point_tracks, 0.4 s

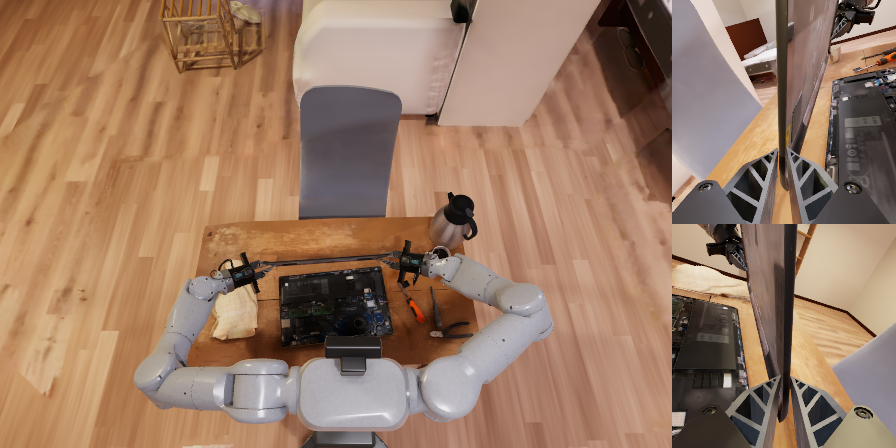R 151 113 1338, -89 -14 44, 22 -97 12, 6. L -214 139 1342, 82 -29 49, 39 91 -12, 6. Camera 1374, -1 -47 -88
0: (414.6, 263.9, 1.285)
1: (379.6, 261.0, 1.337)
2: (381.1, 253.5, 1.340)
10: (240.3, 277.3, 1.283)
11: (274.7, 268.3, 1.341)
12: (271.9, 261.3, 1.344)

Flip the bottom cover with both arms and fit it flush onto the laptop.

0: (415.4, 270.1, 1.295)
1: (381.0, 265.4, 1.349)
2: (381.7, 259.7, 1.346)
10: (242.8, 284.9, 1.288)
11: (276.3, 273.9, 1.347)
12: (274.6, 268.5, 1.344)
